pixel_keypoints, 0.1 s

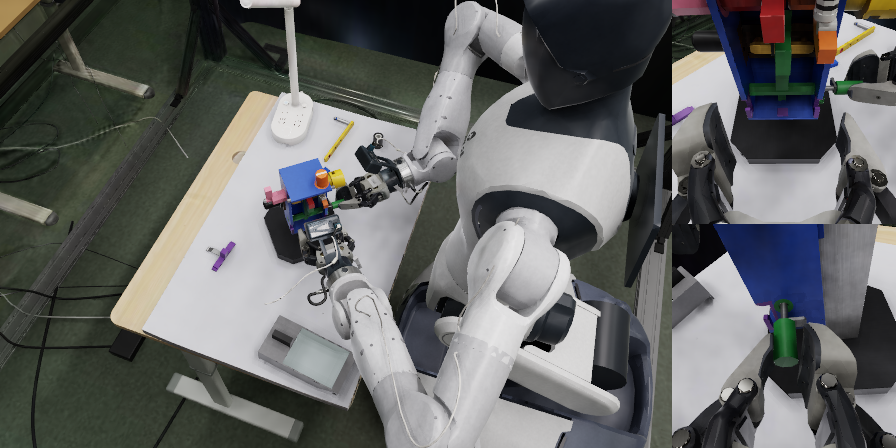R 11 -49 1365, -91 42 -4, -33 -65 68, 17. L -38 12 1267, -36 -66 66, 93 -31 19, 79. Camera 1244, 0 -54 -84

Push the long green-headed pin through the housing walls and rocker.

R550438496505475502502465496 L503567500505497500459520499
